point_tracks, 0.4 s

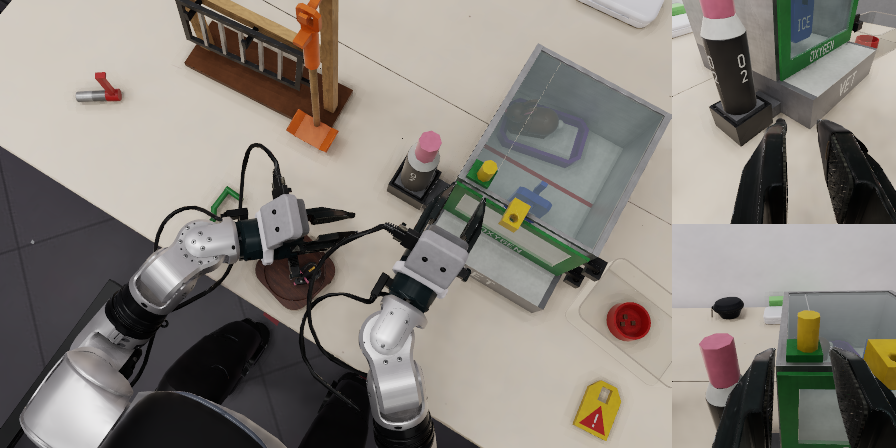R 142 -27 690, 51 -84 17, 86 50 -11, 33. L 13 2 769, 96 -14 24, 20 95 -22, 18. Camera 849, 0 -24 -97
0: (411.8, 292.9, 0.669)
1: (443.7, 187.6, 0.693)
2: (485.6, 211.0, 0.687)
10: (250.0, 239.9, 0.740)
11: (349.9, 240.3, 0.764)
12: (343.7, 210.7, 0.773)

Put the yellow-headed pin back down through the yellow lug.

0: (415.5, 287.9, 0.669)
1: (449.3, 184.4, 0.696)
2: (491.3, 209.0, 0.689)
10: (250.1, 239.9, 0.740)
11: (350.0, 240.7, 0.764)
12: (343.6, 210.3, 0.773)
